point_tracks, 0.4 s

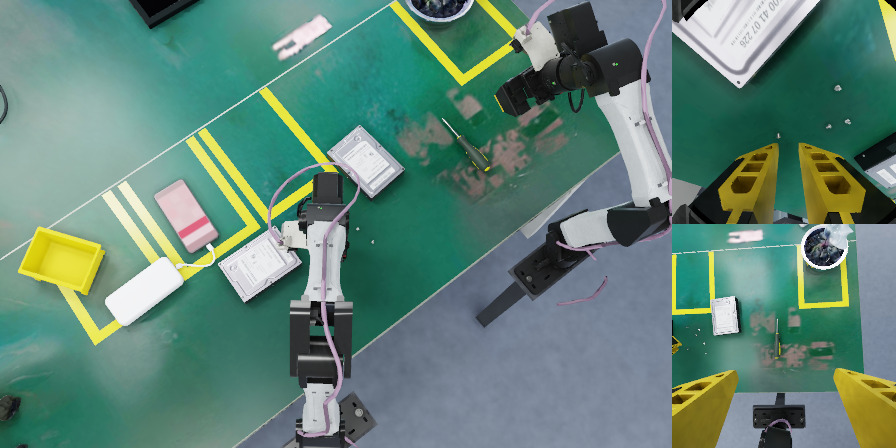R 343 -254 1251, -29 -7 95, 81 -55 21, 94. L -8 45 1423, 5 21 98, 7 -98 21, 21. Camera 1413, 0 -30 -95
0: (566.4, 74.1, 1.136)
1: (501.9, 99.6, 1.239)
2: (549.4, 67.1, 1.262)
10: (328.7, 234.3, 1.306)
11: (332.7, 236.2, 1.427)
12: (331.3, 255.8, 1.419)

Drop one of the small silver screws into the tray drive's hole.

10: (328.8, 234.8, 1.306)
11: (332.2, 238.4, 1.427)
12: (330.9, 257.5, 1.418)
